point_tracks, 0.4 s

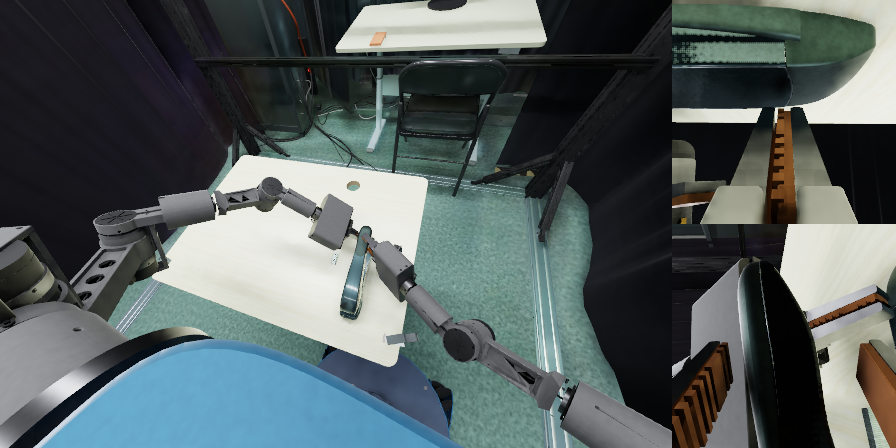R 86 53 610, -47 -56 68, 26 65 71, 45. L 78 44 668, 84 47 29, 29 -82 49, 0. Base. Head 27 60. Camera 624, -15 -54 -83
0: (397.8, 275.9, 0.528)
1: (366.2, 236.4, 0.587)
2: (370.1, 250.8, 0.633)
10: (327.9, 219.7, 0.633)
11: (363.4, 236.3, 0.673)
12: (361.8, 242.1, 0.663)
base: (0.000, 0.000, 0.000)
head: (0.470, 1.046)

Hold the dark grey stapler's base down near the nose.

0: (396.9, 274.6, 0.531)
1: (365.6, 235.6, 0.590)
2: (369.5, 249.8, 0.636)
10: (328.6, 220.1, 0.634)
11: (364.0, 236.6, 0.674)
12: (362.4, 242.4, 0.664)
head: (0.468, 1.046)
